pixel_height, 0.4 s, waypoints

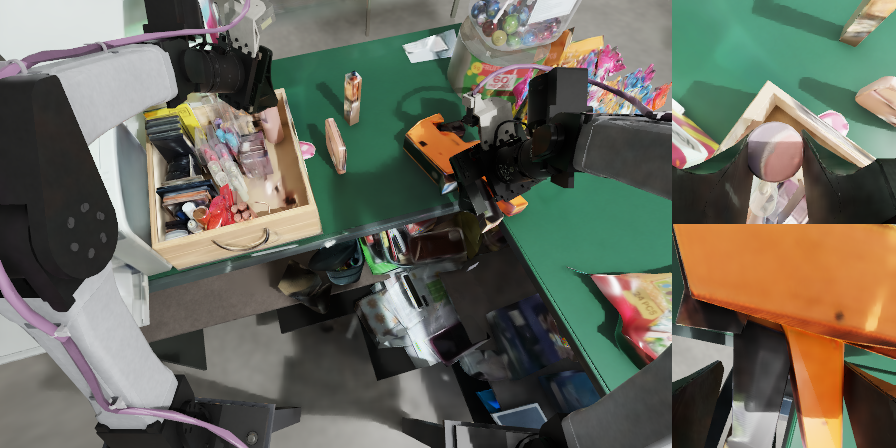R 243 546 334, -23 87 43, 88 -1 48, 87. L -138 454 489, 52 58 63, 78 -1 -63, 32. Camera 571, -3 89 45, 100 3 0

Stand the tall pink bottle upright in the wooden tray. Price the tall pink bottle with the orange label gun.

R482193025500500500501 L266096114499499500522
